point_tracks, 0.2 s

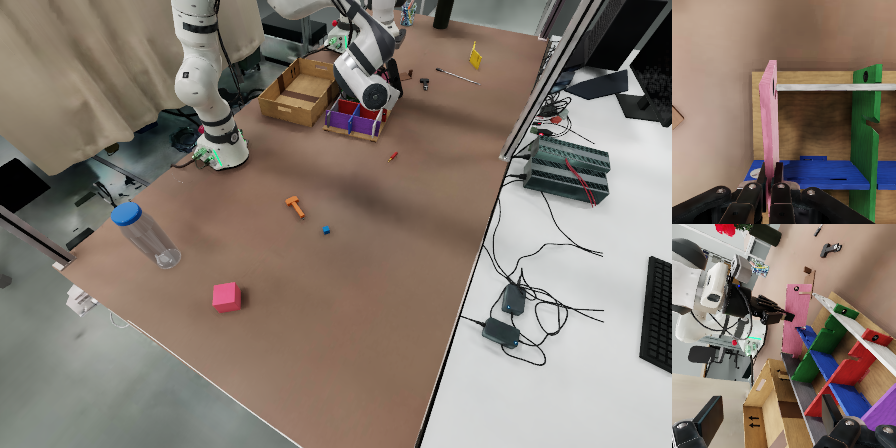R 120 -522 1117, 5 -51 86, 35 81 47, 84. L 203 -704 1415, 6 60 80, -37 76 -54, 7. Camera 858, -2 -59 -81
0: (370.5, 86.0, 1.014)
1: (364.5, 67.1, 1.092)
2: (372.9, 96.3, 1.141)
10: (381.3, 45.1, 1.319)
11: (378.9, 74.1, 1.407)
12: (380.5, 71.3, 1.422)

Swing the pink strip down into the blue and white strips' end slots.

0: (370.4, 86.0, 1.014)
1: (364.5, 67.1, 1.093)
2: (372.8, 96.3, 1.141)
10: (379.7, 44.7, 1.321)
11: (377.6, 73.3, 1.412)
12: (378.8, 71.2, 1.423)
